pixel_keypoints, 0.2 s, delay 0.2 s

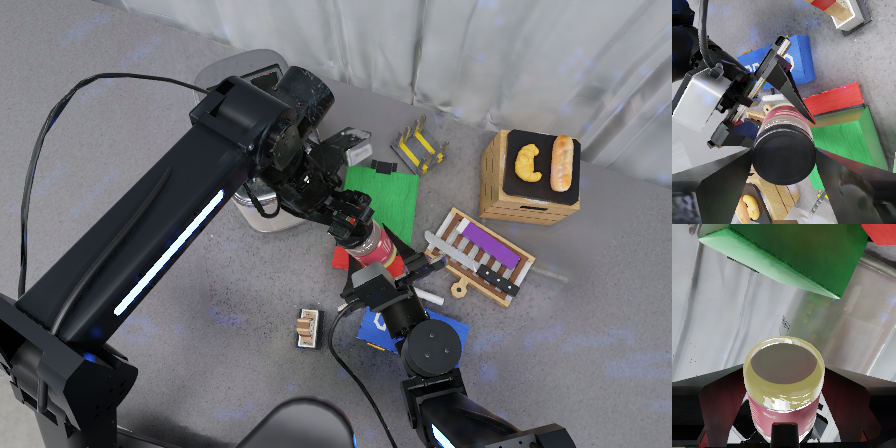R 50 24 652, -37 -85 37, -83 48 27, 57. L 15 5 593, 51 47 72, -66 -32 68, 54. Camera 797, 0 -26 -97

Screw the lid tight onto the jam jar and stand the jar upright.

R568637498553506495512541493 L462436508510492484513522537
